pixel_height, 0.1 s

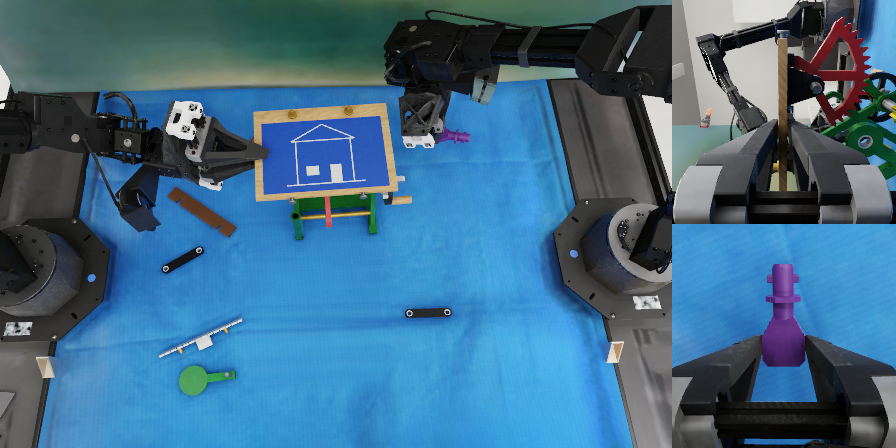R 178 702 446, 41 91 -11, -27 0 -96, 31. L -102 538 300, 98 0 -17, 0 100 1, 6. Camera 771, 0 93 36, 100 0 0

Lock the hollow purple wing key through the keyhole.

R437129071500500501487 L257157232500500500494
